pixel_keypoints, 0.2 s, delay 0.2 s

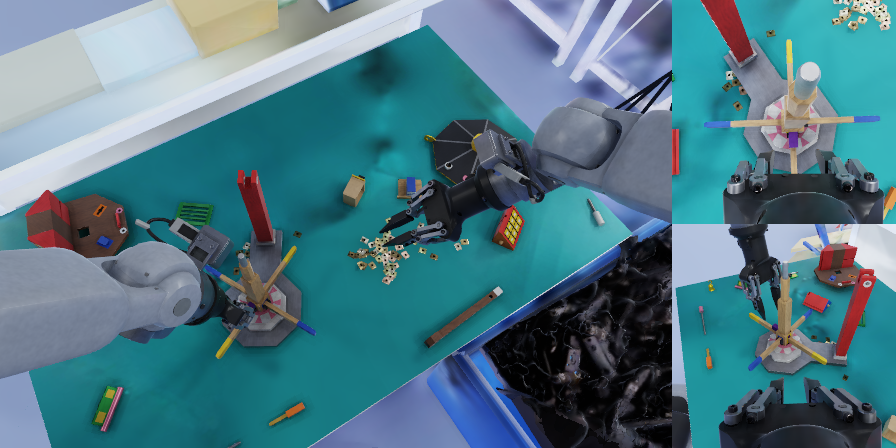R 79 20 731, -72 39 58, -14 -90 42, 23. L -165 145 805, 14 26 96, 85 47 -25, 47. Camera 906, 0 -45 -89

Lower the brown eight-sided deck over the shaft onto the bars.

R617472500553540499548499501 L376614496423645495385607499
